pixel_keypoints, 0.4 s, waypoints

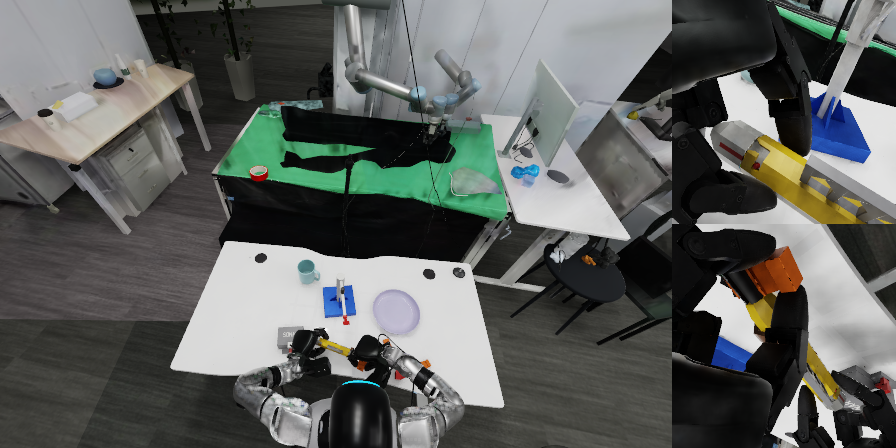R 87 493 1005, -13 80 59, -94 -28 18, 23, tips -9 70 130, -8 102 129, -48 45 62. L -43 436 1059, 52 36 77, -29 93 -24, 27, tips 5 -72 131, 6 -103 130, -40 -46 63. Camera 1163, 2 -66 -75

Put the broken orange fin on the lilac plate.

R532685500529715501523712497t500500500i500500500 L469675500487682503489673497t500500500i500500500
